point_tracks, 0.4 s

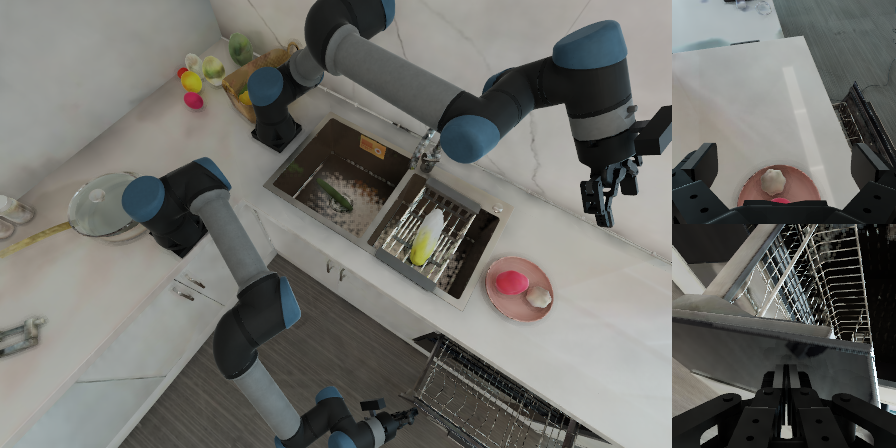R 245 606 992, 82 2 58, 51 -48 -71, 1. L 494 -30 542, 51 77 39, -73 62 -29, 85. Camera 947, 0 -41 -91
0: (385.1, 426.1, 0.923)
1: (410.0, 412.8, 1.000)
2: (414.6, 412.5, 0.984)
10: (606.6, 147.6, 0.495)
11: (603.6, 225.5, 0.527)
12: (631.6, 189.3, 0.557)

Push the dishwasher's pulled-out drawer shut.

0: (404.3, 390.5, 0.959)
1: (427.0, 380.1, 1.035)
2: (431.4, 379.4, 1.021)
10: (606.5, 147.8, 0.495)
11: (603.5, 225.6, 0.527)
12: (631.5, 189.4, 0.557)
